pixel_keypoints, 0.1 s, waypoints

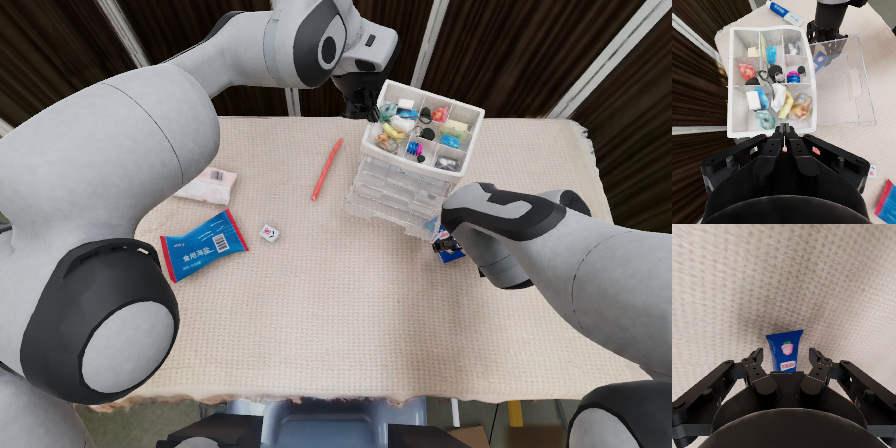R 270 48 844, -26 20 94, -94 16 -30, 72. L 73 -221 725, 37 37 85, -42 89 -20, 1. Camera 842, 2 -35 -93

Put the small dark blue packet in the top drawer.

R645519512630526512595537510 L515275512534344510536335509
